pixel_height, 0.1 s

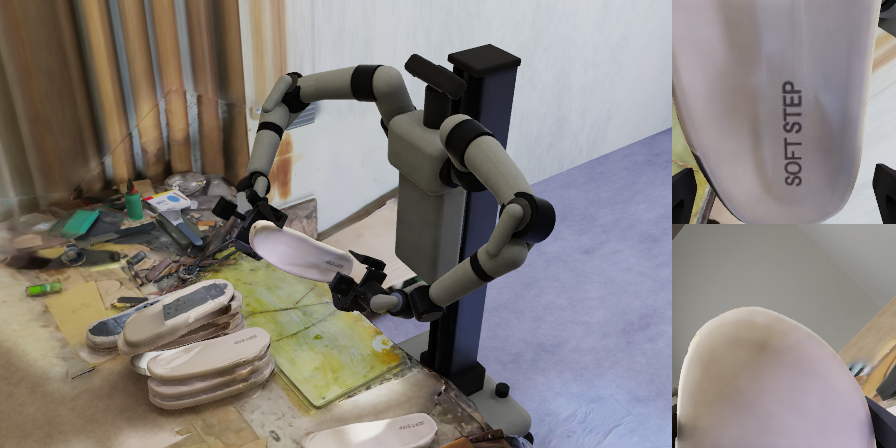R -141 959 1340, 35 -24 -90, -55 73 -41, 73. L 17 1092 1409, -58 -1 81, 50 -80 34, 89. Base. Camera 1250, 0 56 83, 100 0 0

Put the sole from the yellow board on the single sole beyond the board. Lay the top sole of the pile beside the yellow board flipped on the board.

R269241291500500500459 L350279156496498497501
